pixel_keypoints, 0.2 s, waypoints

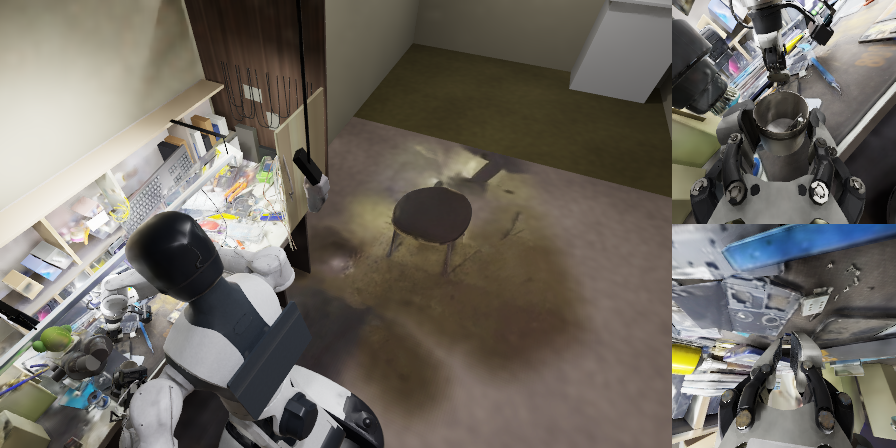R -817 412 1355, -34 75 56, 42 66 -62, 10. L -689 486 1218, -53 -56 64, 74 6 67, 59. Camera 1293, 0 -67 -74

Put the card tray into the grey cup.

R280634500278658500281674493 L300766500304716497282723503
